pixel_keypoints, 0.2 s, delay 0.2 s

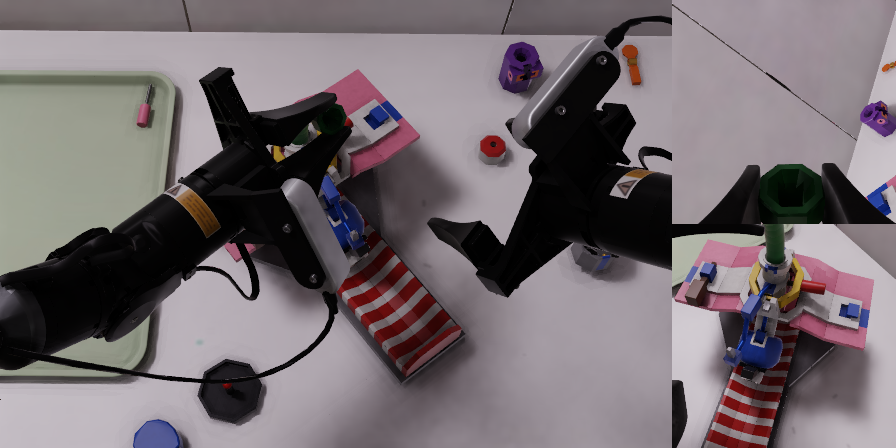R 117 -33 673, -55 -19 81, 62 -75 24, 98. L -7 -83 700, 70 -58 42, 37 80 48, 25. Camera 864, -1 -43 -90

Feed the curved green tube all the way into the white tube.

R777477500604525499696350501 L373460512496367507478312518
